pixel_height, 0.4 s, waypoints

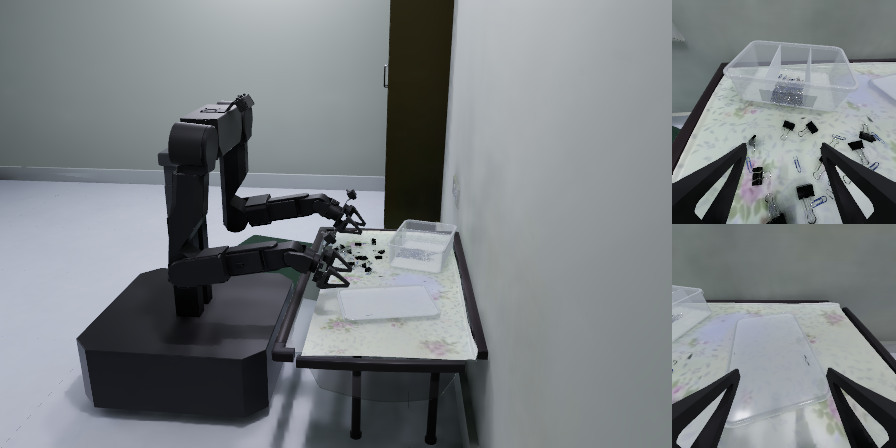R 31 723 1546, 92 37 -10, -10 -1 -99, 99. L 89 740 1992, 86 48 -17, -19 -1 -98, 86. Camera 828, 0 34 94, 100 0 0

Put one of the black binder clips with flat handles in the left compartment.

R347277102 L368230078508521523477
